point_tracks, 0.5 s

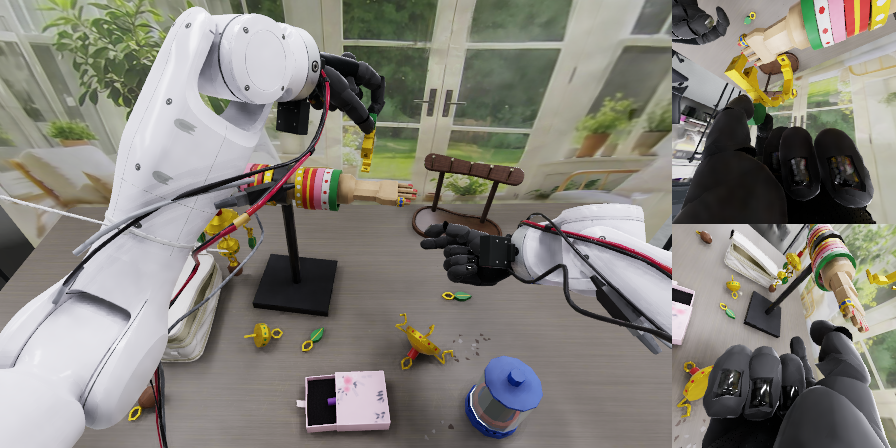R 152 23 600, -84 -43 32, -2 -58 -81, 22, tips -16 -137 204, -5 -158 197, -10 -117 108, 4 -115 106, 15 -113 97. L 56 -155 538, 66 63 42, 19 -67 72, 15, tips -8 144 196, -1 155 181, -8 129 111, 4 125 96, 20 119 86. Camera 690, -1 -73 -68
0: (498.6, 271.7, 0.561)
1: (425.0, 244.4, 0.617)
2: (429.7, 230.5, 0.583)
3: (-0.016, -0.137, 0.204)
4: (-0.005, -0.158, 0.197)
5: (-0.010, -0.117, 0.108)
6: (0.004, -0.115, 0.106)
7: (0.015, -0.113, 0.097)
10: (318.8, 54.1, 0.489)
11: (374.6, 115.1, 0.551)
12: (372.0, 125.9, 0.526)
13: (-0.008, 0.144, 0.196)
14: (-0.001, 0.155, 0.181)
15: (-0.008, 0.129, 0.111)
16: (0.004, 0.125, 0.096)
17: (0.020, 0.119, 0.086)

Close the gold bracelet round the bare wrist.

0: (498.5, 271.9, 0.562)
1: (424.8, 244.9, 0.618)
2: (429.8, 230.2, 0.582)
3: (-0.016, -0.138, 0.204)
4: (-0.005, -0.157, 0.197)
7: (0.015, -0.113, 0.096)
10: (317.9, 61.5, 0.518)
11: (372.7, 119.0, 0.572)
12: (371.7, 124.6, 0.557)
13: (-0.009, 0.144, 0.196)
16: (0.004, 0.125, 0.097)
